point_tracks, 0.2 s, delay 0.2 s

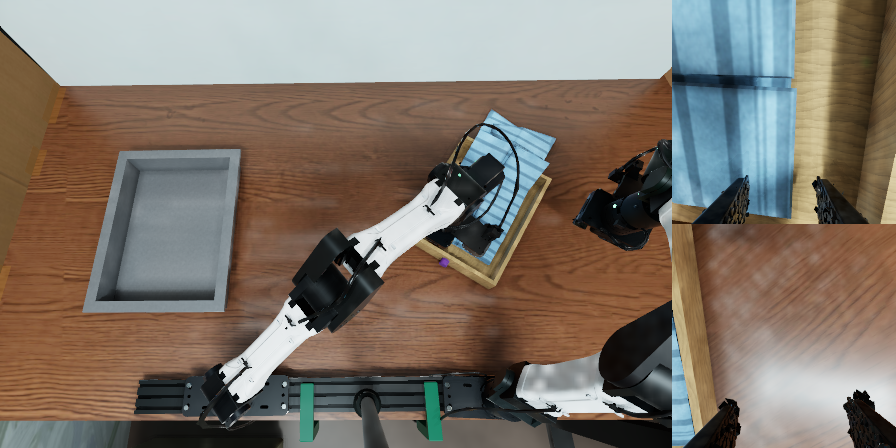R 483 7 700, 13 19 97, 84 49 -21, 44. L 229 14 799, 18 28 94, -56 82 -13, 27. Camera 799, -3 -35 -94
0: (630.8, 214.1, 0.583)
1: (573.5, 219.3, 0.706)
2: (606.7, 235.9, 0.693)
10: (446.9, 213.6, 0.686)
11: (435.7, 239.4, 0.796)
12: (447.0, 221.7, 0.802)

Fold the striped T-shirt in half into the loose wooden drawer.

0: (630.8, 214.0, 0.583)
1: (573.2, 219.1, 0.706)
2: (606.9, 236.1, 0.693)
10: (444.6, 216.7, 0.698)
11: (433.4, 241.3, 0.809)
12: (444.7, 223.7, 0.815)
